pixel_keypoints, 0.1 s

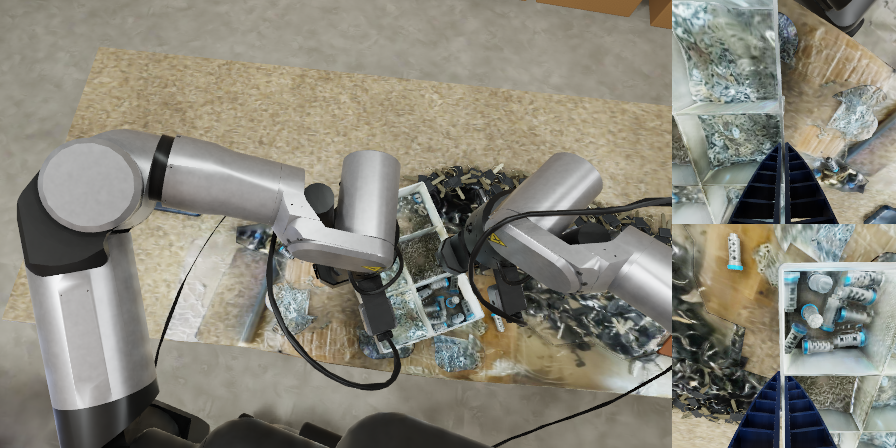R 202 58 787, -6 28 96, -94 31 -15, 3. L 27 83 770, -2 35 94, -93 33 -15, 3. Camera 845, 2 -35 -94

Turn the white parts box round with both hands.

R647533493627555494617560495 L520537506510572506521568504
